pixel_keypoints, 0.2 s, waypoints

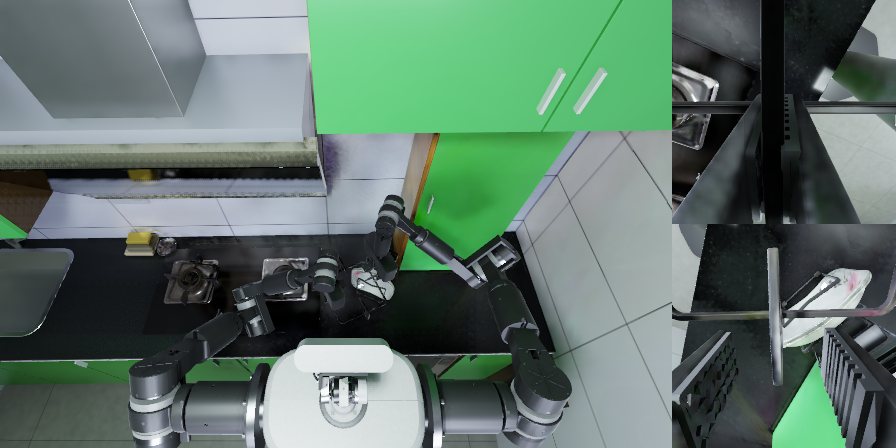R 138 161 1186, 1 55 83, -42 -75 51, 40. L -20 247 1178, 0 56 83, 42 75 -51, 5. Camera 1419, -2 -56 -83

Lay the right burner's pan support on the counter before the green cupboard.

R544544500546582498535558502 L493585492495610495494604491
